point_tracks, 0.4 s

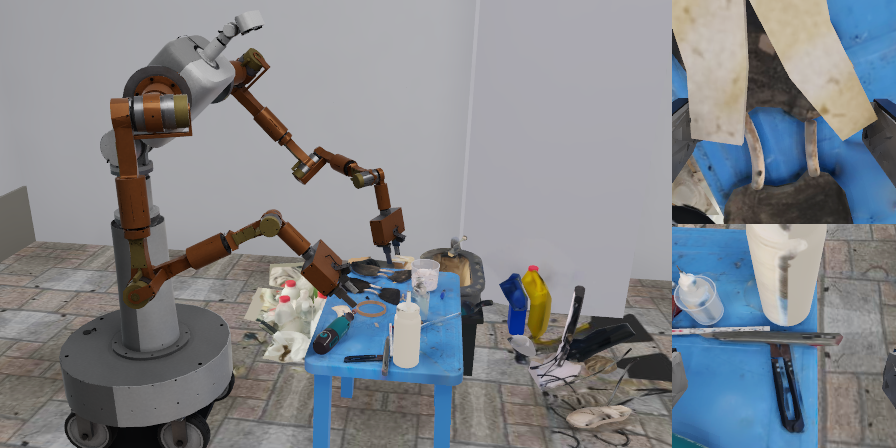R 42 182 1612, 70 69 18, -10 34 -94, 69. L 193 110 2131, 19 95 23, -50 30 -81, 54. Camera 910, 0 -94 -34
0: (319.2, 263.6, 1.590)
1: (353.8, 288.1, 1.653)
2: (351.2, 303.6, 1.570)
10: (387.3, 222.6, 2.102)
11: (388.6, 260.5, 2.100)
12: (398.0, 253.0, 2.161)

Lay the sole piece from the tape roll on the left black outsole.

0: (319.2, 263.6, 1.591)
1: (353.8, 288.0, 1.654)
2: (351.2, 303.7, 1.570)
10: (387.9, 228.7, 2.125)
11: (391.0, 265.6, 2.126)
12: (398.0, 259.0, 2.180)
